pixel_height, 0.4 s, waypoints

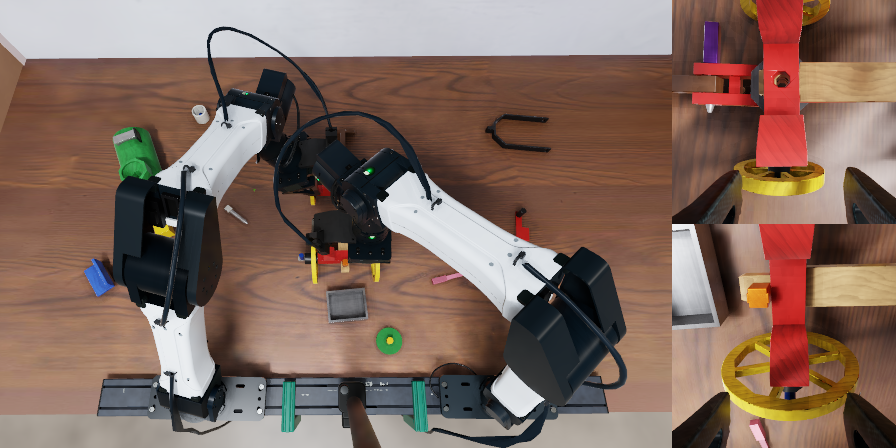R 52 670 197, 1 100 -3, 2 3 100, 50. L -46 700 341, 44 90 -2, 3 -3 -100, 48. Camera 794, 0 94 34, 100 0 0

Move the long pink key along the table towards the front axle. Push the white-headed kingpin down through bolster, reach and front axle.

R382240146502557501501 L256187077517526542501
